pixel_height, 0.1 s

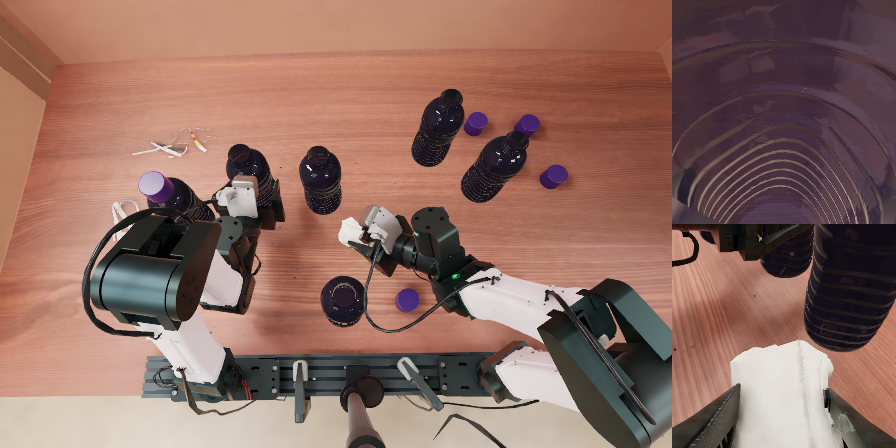R 33 703 206, -76 49 42, 49 1 87, 44. L -181 705 318, 7 23 97, 100 -1 -7, 91. Camera 787, -2 95 31, 100 2 0

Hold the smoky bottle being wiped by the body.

R356227131504500504495 L256187075498501501501
